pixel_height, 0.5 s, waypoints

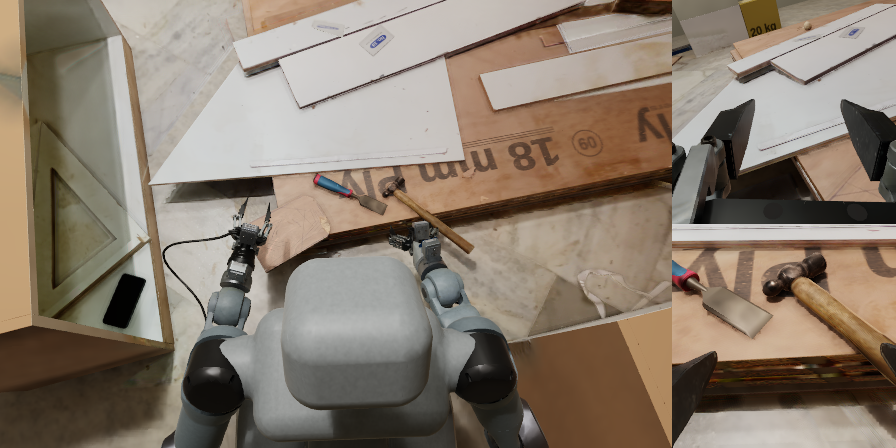R 213 1279 434, -17 60 78, 98 1 20, 101. L -212 1125 438, 15 16 97, 96 20 -18, 57. Camera 1367, 0 95 32, 100 0 0

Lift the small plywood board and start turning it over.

L257225165523512542498
